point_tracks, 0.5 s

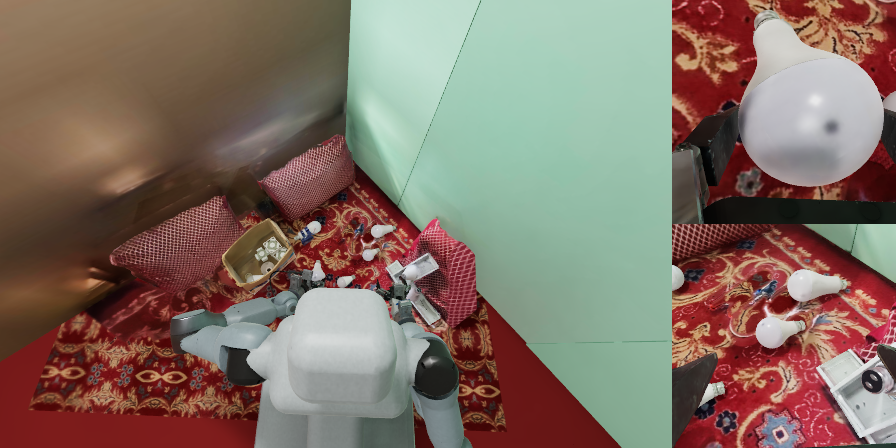R 229 233 1233, -10 -53 84, 99 -11 5, 101. L -90 257 1399, 36 -20 91, 93 16 -34, 82. Camera 1464, 0 -40 -92
0: (396.5, 298.8, 1.132)
1: (375.0, 279.5, 1.230)
2: (402.7, 276.3, 1.236)
10: (306.4, 286.1, 1.290)
11: (327.1, 278.7, 1.382)
12: (308.3, 274.0, 1.416)

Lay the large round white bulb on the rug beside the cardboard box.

10: (297.4, 296.7, 1.293)
11: (314.8, 287.6, 1.392)
12: (303.6, 284.6, 1.413)
